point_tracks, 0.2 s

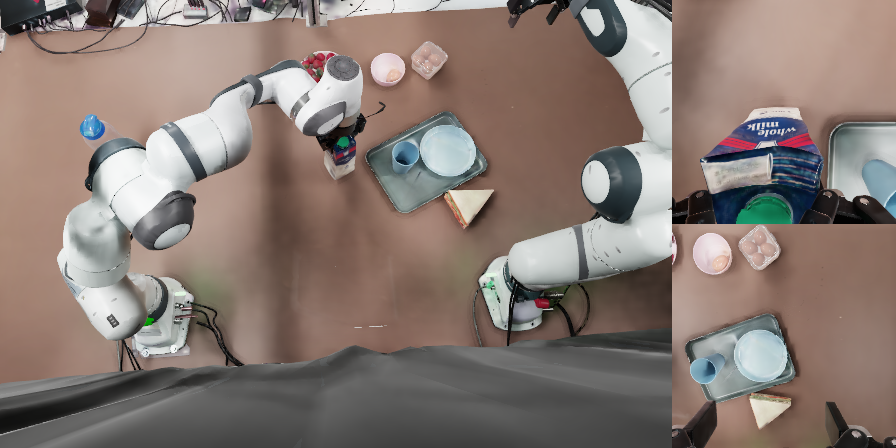R 445 -462 972, -4 33 94, 99 -14 9, 88. L 14 -228 1211, 0 27 96, 87 -47 13, 64. Camera 1304, -1 -26 -97
0: (557.9, -23.1, 0.858)
1: (507.6, 25.2, 0.966)
2: (551.8, 20.9, 0.977)
10: (341.4, 123.3, 1.095)
11: (353.6, 137.8, 1.216)
12: (328.1, 150.8, 1.205)

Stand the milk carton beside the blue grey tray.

10: (341.6, 126.6, 1.113)
11: (353.6, 140.4, 1.234)
12: (328.5, 153.3, 1.223)
